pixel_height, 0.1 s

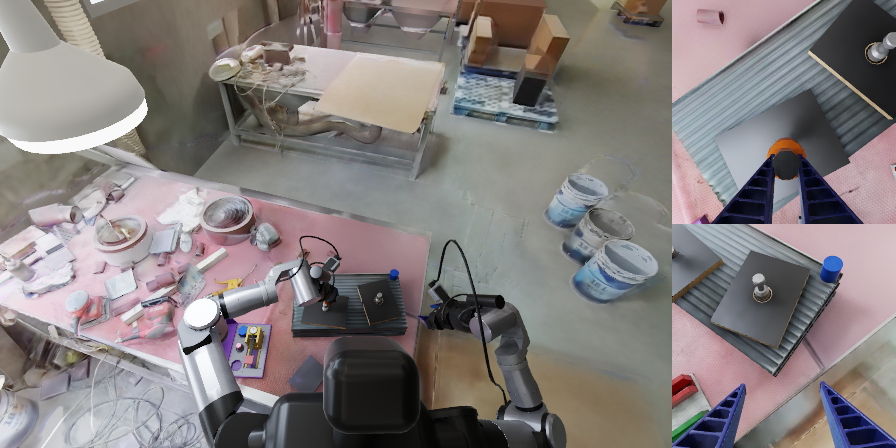R 328 984 476, -40 76 51, 79 0 61, 61. L -7 998 555, 28 87 41, 82 0 -57, 20. Camera 1234, 1 75 66, 100 -2 0

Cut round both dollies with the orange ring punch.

R426311250500500500501 L327293235500498500486
